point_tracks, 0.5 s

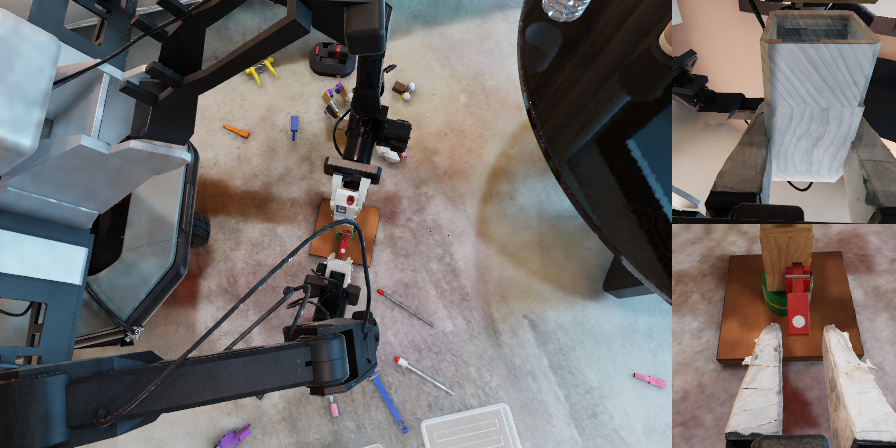R 9 76 932, 21 -73 65, 97 22 -6, 22. L 19 -35 859, -22 92 -32, 98 21 -6, 40. Camera 987, 0 -33 -94
0: (327.3, 311.2, 0.853)
1: (330.1, 258.9, 0.933)
2: (350.2, 263.6, 0.930)
10: (358.5, 149.9, 0.897)
11: (361.4, 208.5, 0.858)
12: (330.3, 202.0, 0.861)

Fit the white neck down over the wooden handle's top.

0: (327.3, 311.2, 0.853)
1: (330.4, 258.9, 0.933)
2: (349.9, 263.5, 0.931)
10: (359.1, 152.0, 0.905)
11: (351.7, 207.8, 0.865)
12: (341.4, 205.7, 0.867)
